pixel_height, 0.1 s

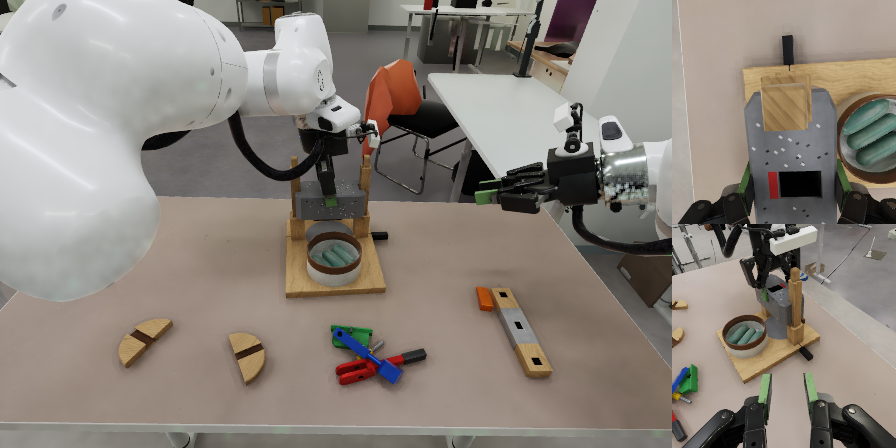R 271 341 548, -80 44 42, 47 0 88, 29. L -2 432 669, 17 99 1, 9 -1 -100, 69. Camera 563, 2 61 79, 100 -3 0

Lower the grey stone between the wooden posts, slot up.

R485192222500500500499 L330198124500500500460
